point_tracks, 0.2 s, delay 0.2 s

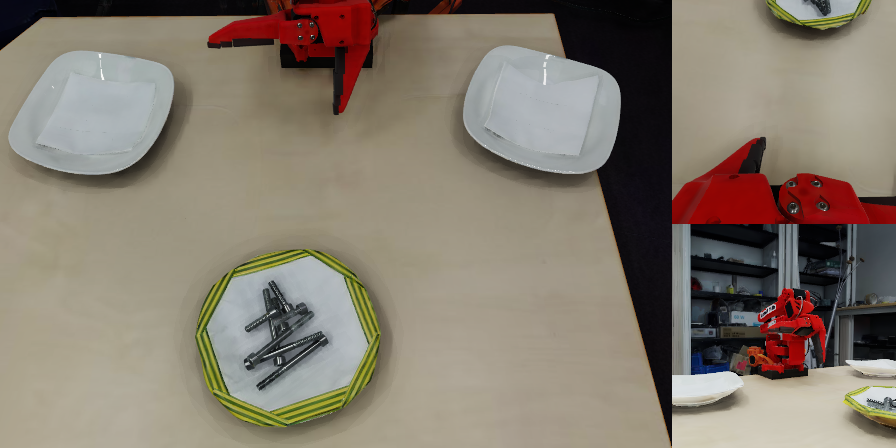R -19 -112 515, 1 84 55, -99 7 -9, 110. Camera 457, 0 -47 -88
0: (311.6, -38.0, 0.449)
1: (384.9, 100.0, 0.521)
2: (245.6, 107.3, 0.509)

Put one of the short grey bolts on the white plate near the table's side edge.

0: (307.5, -32.6, 0.436)
1: (353.9, 111.5, 0.503)
2: (268.4, 111.8, 0.503)
